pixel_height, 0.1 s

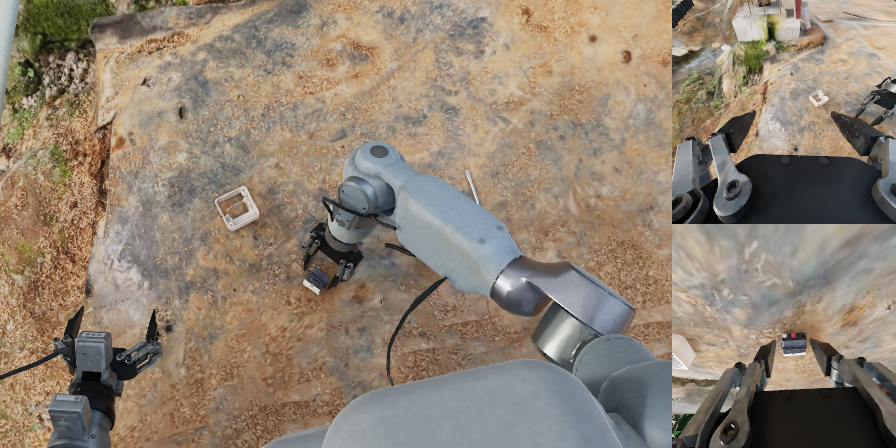R -30 1431 217, -30 88 -37, 77 0 -64, 50. L -312 1211 137, 3 56 82, 100 1 -4, 101. Camera 1447, 0 98 21, 100 0 0

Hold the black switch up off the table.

R319276016500500500470
